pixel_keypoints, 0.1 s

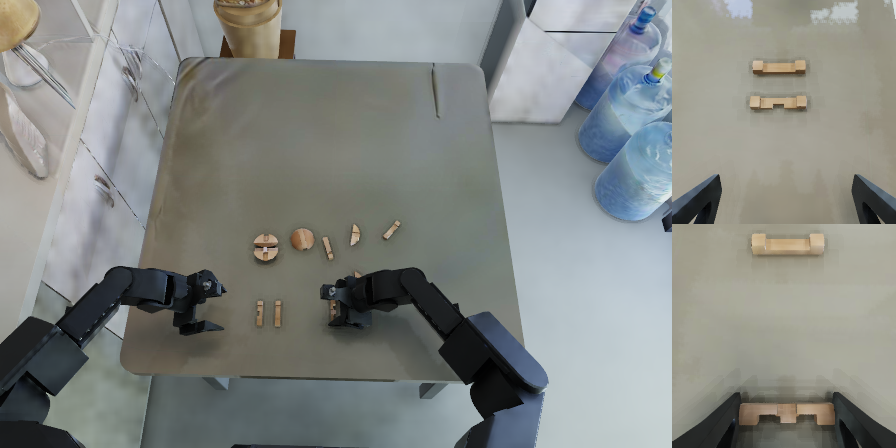R -6 197 1177, -65 37 66, -3 -89 46, 57. L -251 184 1123, 63 34 70, 2 89 -45, 81. Camera 1154, 1 -45 -89

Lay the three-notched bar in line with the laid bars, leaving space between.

R536603499500645502499604498 L338607500383663499386592501
